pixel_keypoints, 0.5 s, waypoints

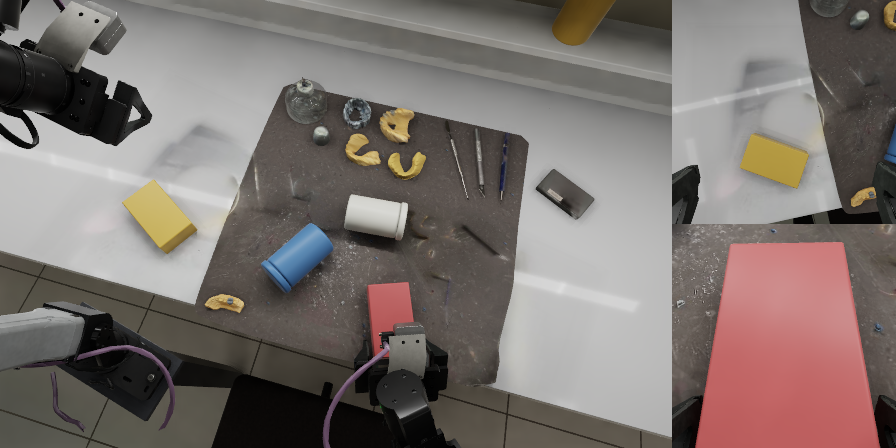R 96 200 719, -5 -47 88, 100 -7 2, 88. L -278 -150 541, 21 -9 97, 89 42 -15, 90. Camera 761, 0 -36 -93

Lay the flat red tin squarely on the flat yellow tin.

R571769503523682502591675502 L189285500
